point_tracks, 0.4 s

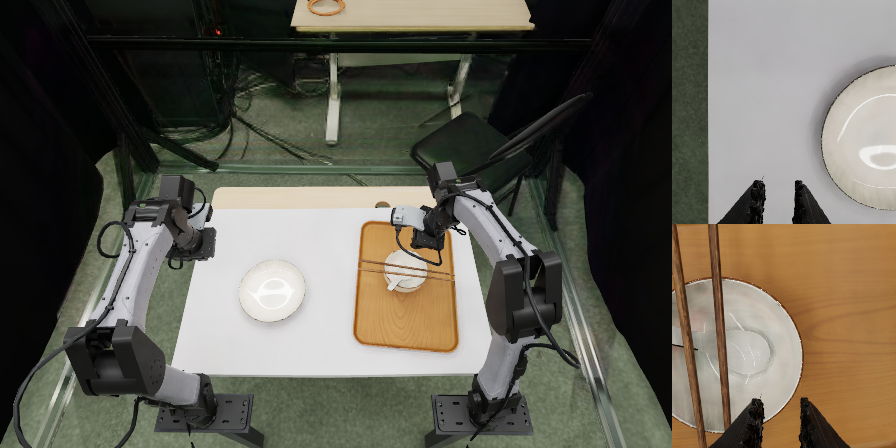R 201 46 979, -26 46 85, 21 -83 51, 20. L -307 68 907, 2 33 94, 100 -2 -1, 17. Camera 979, -3 -56 -83
0: (439.5, 220.3, 0.877)
1: (415.2, 249.3, 0.969)
2: (416.9, 235.8, 0.989)
10: (184.0, 237.8, 0.793)
11: (211.6, 253.0, 0.906)
12: (195.9, 253.3, 0.907)

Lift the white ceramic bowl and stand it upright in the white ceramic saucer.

0: (431.8, 215.7, 0.902)
1: (412.4, 248.2, 0.989)
2: (414.6, 235.6, 1.011)
10: (184.1, 237.8, 0.794)
11: (211.6, 253.0, 0.907)
12: (196.1, 253.3, 0.907)
